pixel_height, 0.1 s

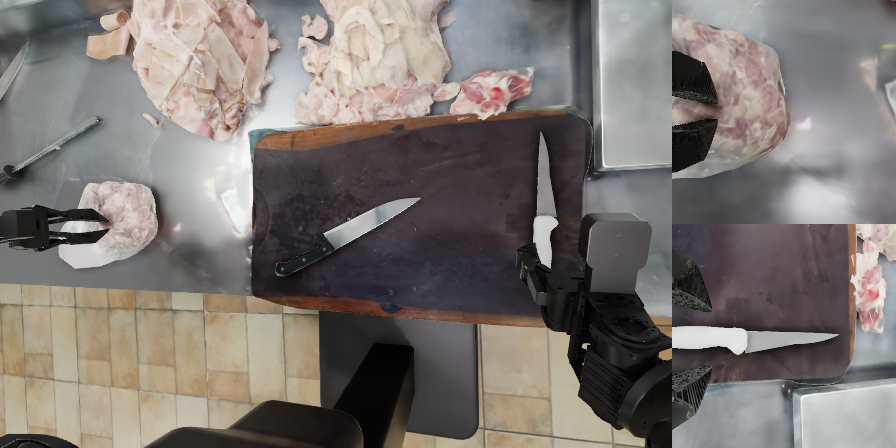R 144 627 -45, 0 93 37, 100 0 0, 51. L -756 653 -17, 24 97 3, 11 0 -99, 15. Camera 750, -30 95 -2, 95 30 0

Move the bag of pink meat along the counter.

R555249122500500500501 L115226099500498499485
